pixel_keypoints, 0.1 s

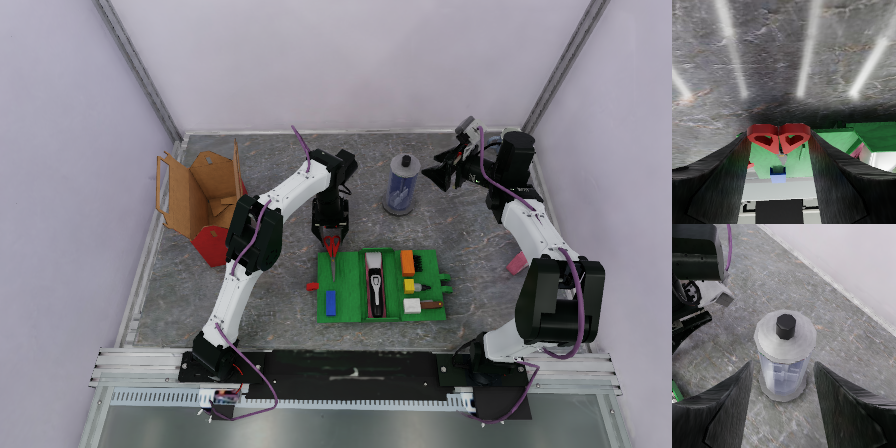R 229 -143 910, -76 -43 49, 63 -67 38, 50. L -11 42 1043, 7 62 78, 100 -4 -6, 45. Camera 970, -4 -50 -87

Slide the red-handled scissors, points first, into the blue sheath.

R643439500587425498604396501 L491486494500530492486532489
